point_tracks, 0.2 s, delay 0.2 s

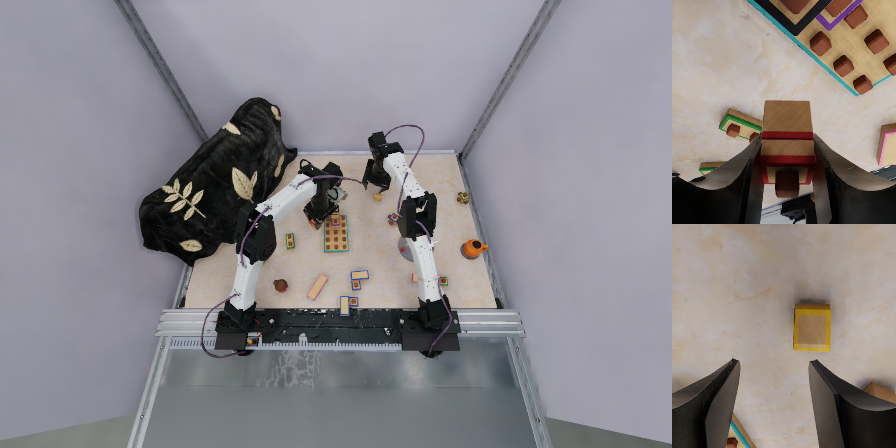R 153 -148 1112, -2 20 98, 96 27 -4, 53. L -75 -3 1006, 4 45 89, 70 62 -35, 31. Camera 979, -2 -48 -88
0: (378.3, 177.0, 0.995)
1: (364.7, 185.6, 1.114)
2: (382.0, 190.2, 1.111)
10: (311.7, 206.8, 0.899)
11: (320.4, 227.6, 0.997)
12: (311.1, 219.1, 1.015)

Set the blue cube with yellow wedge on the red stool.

0: (381.4, 178.2, 1.015)
1: (369.6, 187.7, 1.135)
2: (387.2, 190.1, 1.129)
10: (331.9, 222.2, 0.884)
11: (334.9, 239.3, 0.987)
12: (334.4, 234.3, 0.996)
